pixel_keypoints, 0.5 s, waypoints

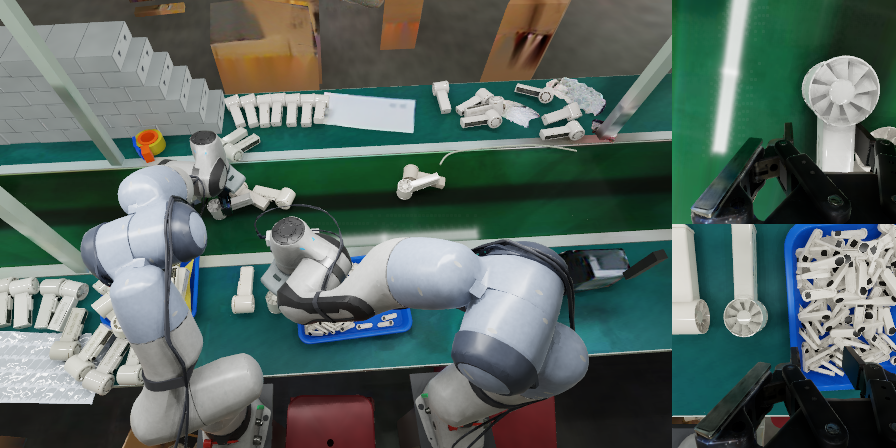R -94 180 1102, 1 48 88, 100 -6 3, 44. L -371 -58 1376, -4 52 86, -29 -83 48, 56. Camera 1192, -1 -52 -86

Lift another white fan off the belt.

R462573499454598499480596500 L387442510393461508397483511
